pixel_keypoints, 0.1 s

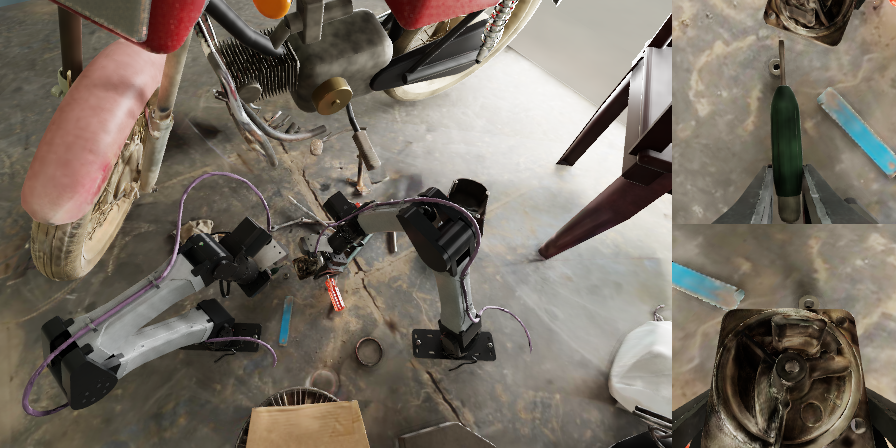R -65 116 938, -67 62 40, -39 -76 52, 67. L -182 131 822, 18 30 94, 67 66 -34, 14. Camera 908, 1 -52 -85

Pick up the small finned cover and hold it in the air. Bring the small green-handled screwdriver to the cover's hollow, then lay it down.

R501521494475572500468552476 L412564512437582510432573505
